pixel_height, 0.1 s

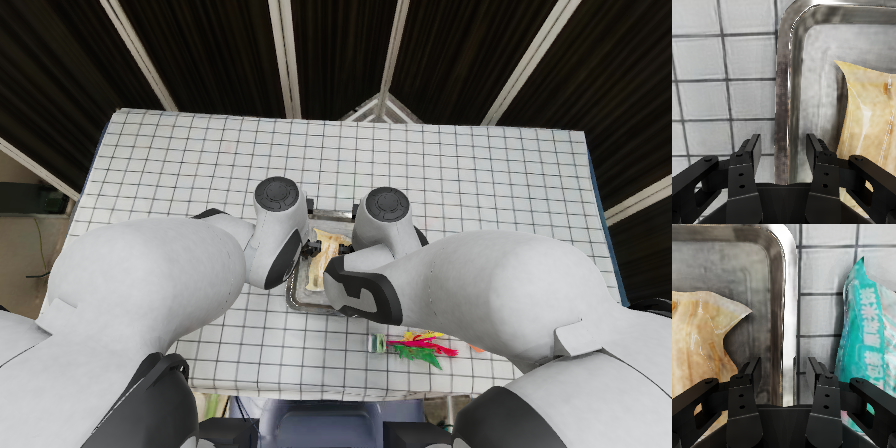R 93 839 238, -1 100 0, 100 1 -8, 41. L -78 836 255, 0 100 0, 100 0 -7, 41. Camera 865, 3 93 37, 100 -3 0

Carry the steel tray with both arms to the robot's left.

R365262026500500500501 L294254026500501500501
